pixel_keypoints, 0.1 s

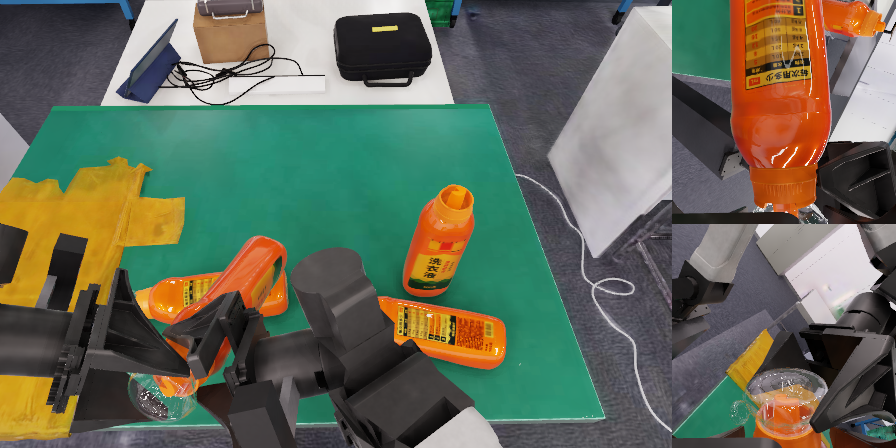R -149 139 409, -97 24 9, -26 -92 -31, 74. L -159 157 373, 84 25 48, 47 -77 -43, 63. Camera 715, 1 -58 -81

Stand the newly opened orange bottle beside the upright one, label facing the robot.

R467666500364736485345671515 L171741500337732524324771478
